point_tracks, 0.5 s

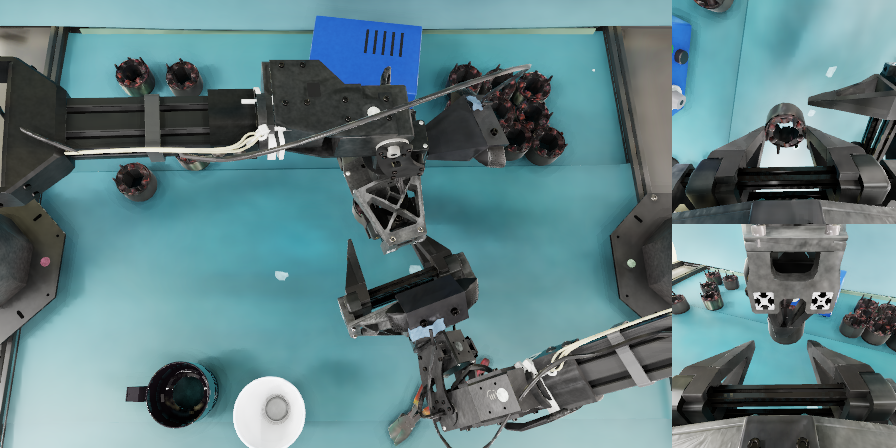R 52 18 604, -34 -81 48, 94 -34 9, 64. L 45 -26 599, 1 27 96, 34 91 -26, 46. Camera 677, 0 -28 -96
0: (421.0, 329.8, 0.546)
1: (347.0, 250.9, 0.600)
2: (411.5, 227.3, 0.607)
10: (381.2, 163.7, 0.483)
11: (383.7, 227.5, 0.590)
12: (363.9, 178.1, 0.608)

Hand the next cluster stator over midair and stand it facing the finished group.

0: (411.7, 295.0, 0.555)
1: (340.5, 219.4, 0.609)
2: (404.9, 197.3, 0.616)
10: (381.2, 163.8, 0.483)
11: (379.7, 217.6, 0.594)
12: (367.6, 187.5, 0.604)
